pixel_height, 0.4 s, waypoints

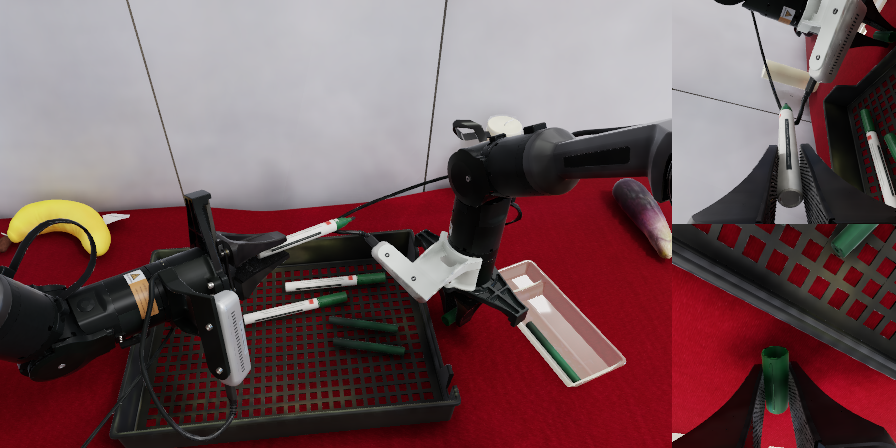R 143 545 408, -1 100 -3, -58 2 81, 14. L -77 399 387, 79 16 59, 8 93 -36, 13. Camera 570, -2 69 73, 100 3 0

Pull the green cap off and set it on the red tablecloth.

R463315015500501498512 L275248171500500500487
